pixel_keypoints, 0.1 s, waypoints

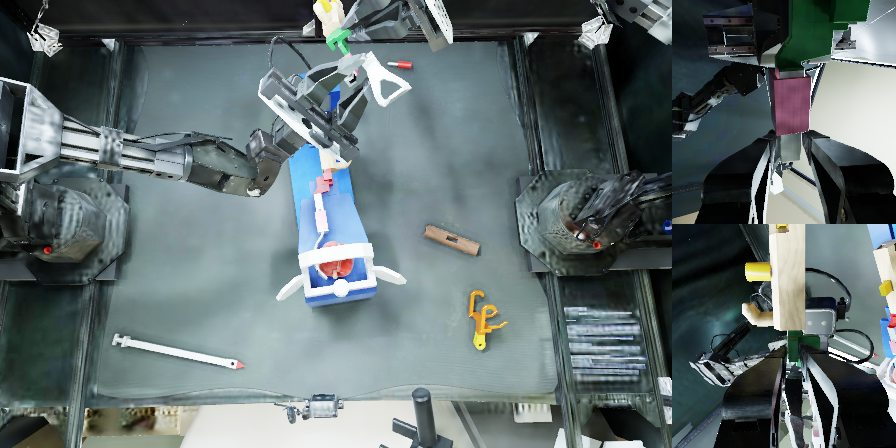R 19 -250 549, -81 22 54, 56 55 62, 8. L 35 -180 502, 69 -54 -47, -72 -47 -52, 18. Camera 812, 1 -25 -97

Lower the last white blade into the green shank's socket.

R601144501510203505518223496 L460368501520262506532278488
